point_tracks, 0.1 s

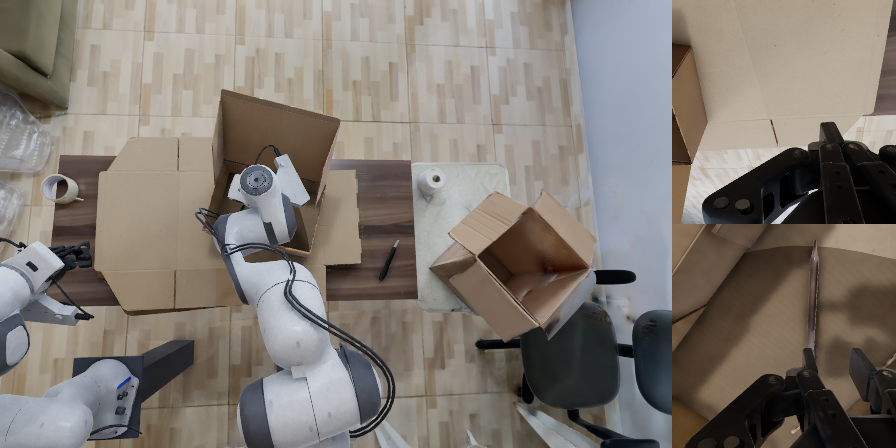R -191 -43 1106, -7 14 99, 46 88 -9, 31. L -594 54 871, 1 -29 96, -99 -11 -3, 0. Camera 1250, 10 -15 -98
0: (267.9, 201.6, 0.987)
1: (268.6, 202.2, 1.108)
2: (276.1, 217.1, 1.104)
10: (45.9, 267.4, 0.756)
11: (80.3, 246.4, 0.871)
12: (88.8, 247.4, 0.872)

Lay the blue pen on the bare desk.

0: (268.7, 202.5, 1.030)
1: (269.8, 202.9, 1.151)
2: (276.9, 217.3, 1.146)
10: (46.0, 267.3, 0.757)
11: (80.4, 246.3, 0.871)
12: (89.0, 247.3, 0.872)
